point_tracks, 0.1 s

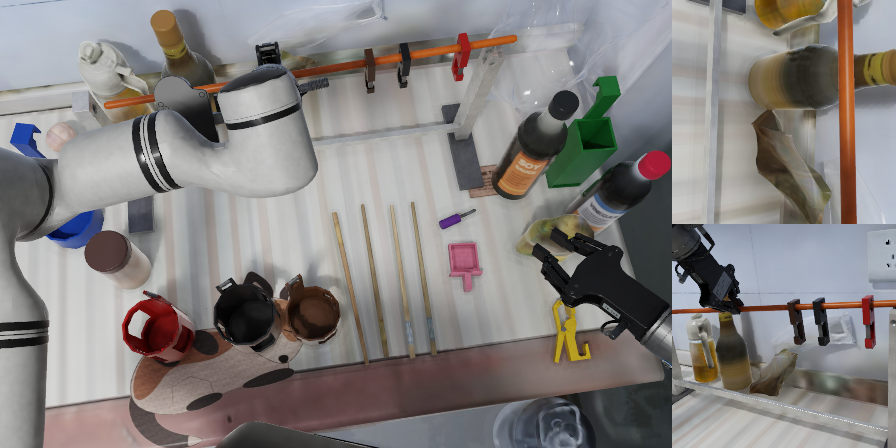R 259 27 715, -64 -58 51, 76 -58 29, 26. L -76 -181 744, -7 -33 94, -16 -93 -34, 10. Camera 892, 0 -31 -95
0: (642.3, 312.3, 0.653)
1: (539.6, 258.3, 0.708)
2: (564.6, 235.6, 0.721)
10: (272.6, 89.7, 0.631)
11: (272.8, 66.5, 0.739)
12: (277.3, 90.4, 0.749)

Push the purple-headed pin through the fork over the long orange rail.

0: (642.2, 312.3, 0.654)
1: (539.4, 258.4, 0.708)
2: (564.7, 235.5, 0.722)
10: (268.6, 90.1, 0.631)
11: (270.1, 70.7, 0.740)
12: (273.3, 86.9, 0.747)
